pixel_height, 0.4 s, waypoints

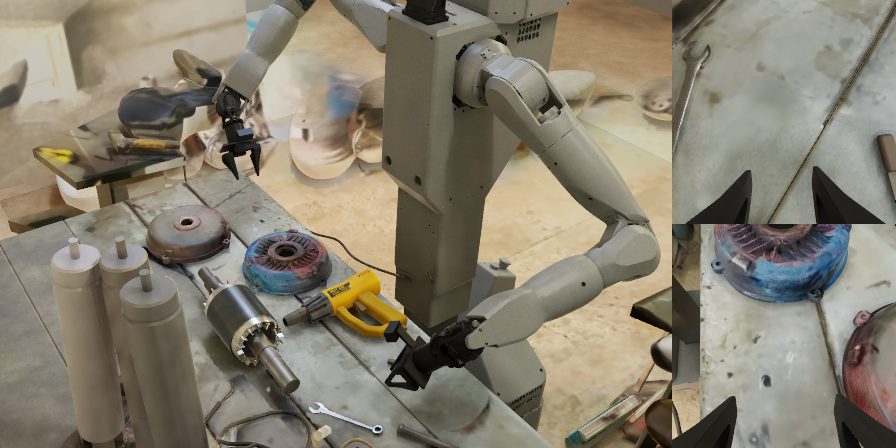R -252 1150 1933, 29 70 -65, -91 -1 -41, 59. L 123 1233 1222, -63 73 26, 39 1 92, 37. Camera 1295, 0 56 83, 100 0 0

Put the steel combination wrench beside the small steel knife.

R247174145500500500502 L357407066490515476501
